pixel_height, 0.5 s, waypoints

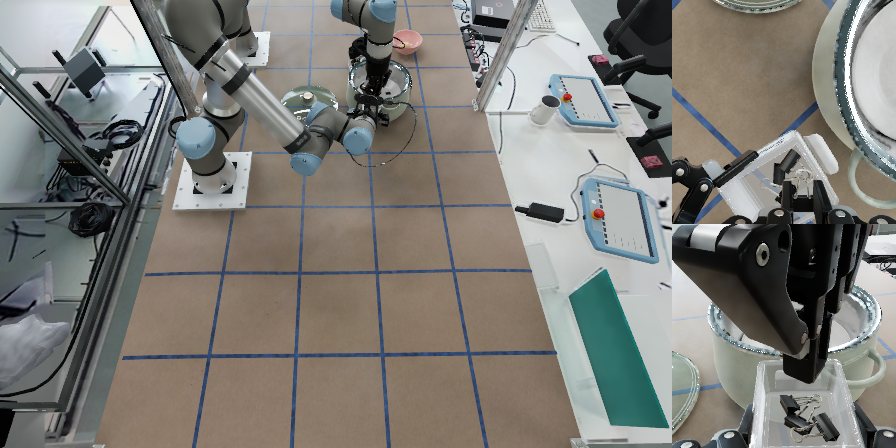R 117 866 925, 20 46 87, 98 0 -22, 64. L 125 831 951, 0 100 0, 70 0 71, 18. Camera 1015, 0 88 48, 100 0 0

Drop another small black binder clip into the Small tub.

R371112149500500500460 L373101180500496500482
